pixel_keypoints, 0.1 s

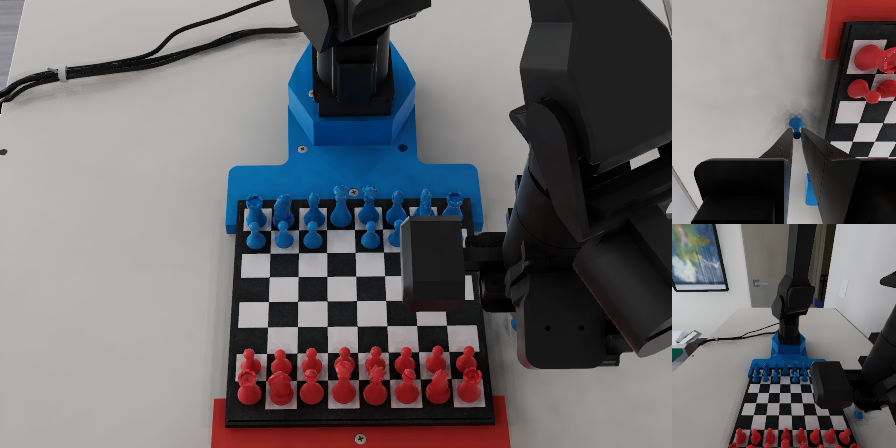R 137 58 730, 1 48 88, -100 1 1, 7. Camera 659, 0 -58 -81

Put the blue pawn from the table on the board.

R724481482708604485677605484
